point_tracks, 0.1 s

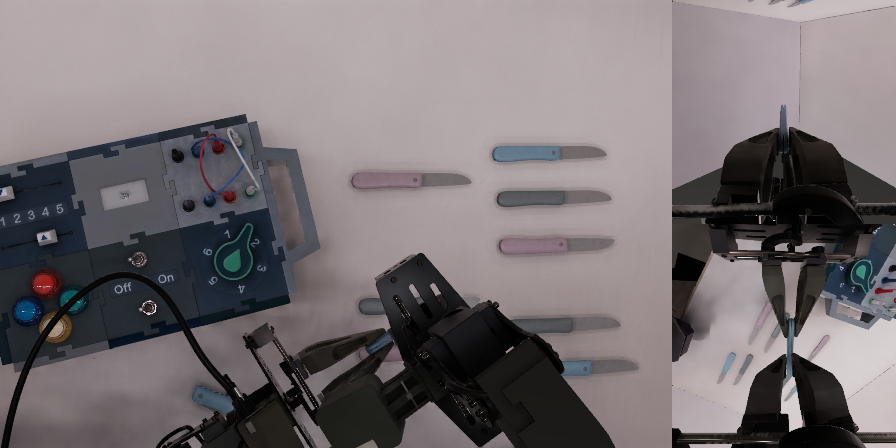R 73 99 615, -15 3 99, -53 -85 -5, 6. L 41 114 646, 84 -53 13, -53 -85 2, 8. Camera 844, 11 -9 -99
0: (458.9, 353.3, 0.497)
1: (423.4, 344.1, 0.616)
2: (408.7, 320.4, 0.615)
10: (272.0, 412.9, 0.630)
11: (370.4, 330.1, 0.646)
12: (386.2, 355.1, 0.645)

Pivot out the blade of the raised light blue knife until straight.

0: (458.8, 348.0, 0.498)
1: (423.4, 339.2, 0.618)
2: (409.5, 316.4, 0.616)
10: (271.2, 413.9, 0.632)
11: (371.7, 335.1, 0.649)
12: (382.7, 352.7, 0.648)
